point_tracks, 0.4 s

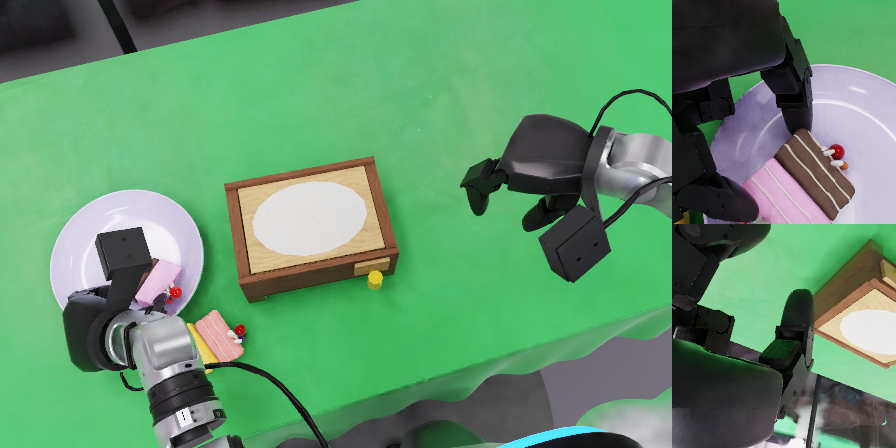R 186 -12 652, -12 43 90, -95 -30 2, 42, tips 13 54 133, 12 105 128, -32 41 64. L -262 93 764, 19 -15 97, 98 13 -17, 57, tips 1 -51 124, 1 -119 133, -39 -44 57. Camera 771, 0 -40 -92
0: (552.1, 155.4, 0.544)
1: (530.4, 221.3, 0.651)
2: (476.7, 204.4, 0.652)
3: (0.013, 0.054, 0.133)
4: (0.012, 0.105, 0.128)
5: (-0.032, 0.041, 0.064)
10: (78.0, 325.6, 0.648)
11: (162.2, 300.3, 0.758)
12: (107.8, 291.4, 0.771)
13: (0.001, -0.051, 0.124)
14: (0.001, -0.119, 0.133)
15: (-0.039, -0.044, 0.057)

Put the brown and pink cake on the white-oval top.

0: (553.4, 156.7, 0.547)
1: (536.1, 225.3, 0.653)
2: (475.7, 205.9, 0.655)
3: (0.013, 0.055, 0.133)
10: (78.1, 325.6, 0.648)
11: (157.1, 299.6, 0.759)
12: (113.2, 292.4, 0.770)
